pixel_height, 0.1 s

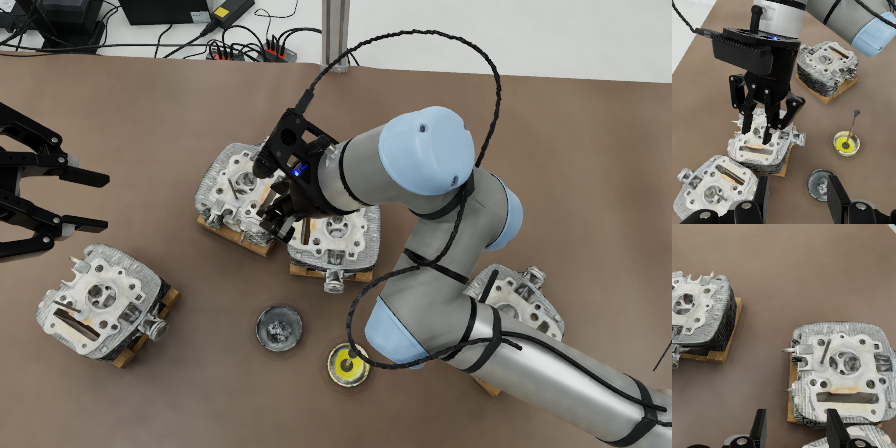R -77 562 277, -55 80 24, 40 1 92, 44. L -218 372 181, 65 74 15, 12 10 -99, 44. Camera 846, 3 92 40, 100 -3 0

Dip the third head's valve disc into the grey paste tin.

R259178243506499512501 L094202473500500500499
